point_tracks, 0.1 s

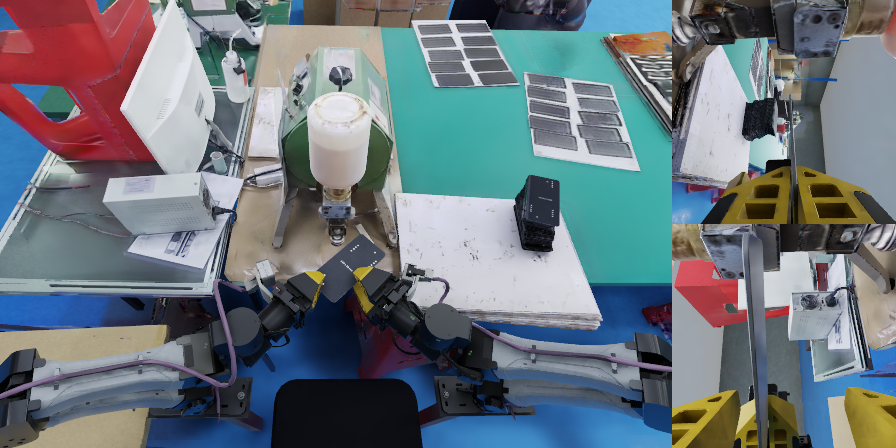R 46 111 689, -73 -55 41, 3 56 82, 57. L -34 103 672, 66 -60 45, 5 -56 -83, 2. Camera 868, 2 -55 -84
0: (410.0, 322.9, 0.640)
1: (360.1, 272.5, 0.658)
2: (359.2, 289.6, 0.721)
10: (270.6, 325.3, 0.618)
11: (318.0, 276.2, 0.663)
12: (318.0, 281.2, 0.681)

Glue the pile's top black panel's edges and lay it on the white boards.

0: (406.1, 316.9, 0.635)
1: (356.8, 265.4, 0.649)
2: (354.5, 283.1, 0.712)
10: (270.6, 325.3, 0.618)
11: (318.0, 276.4, 0.663)
12: (317.9, 281.0, 0.680)
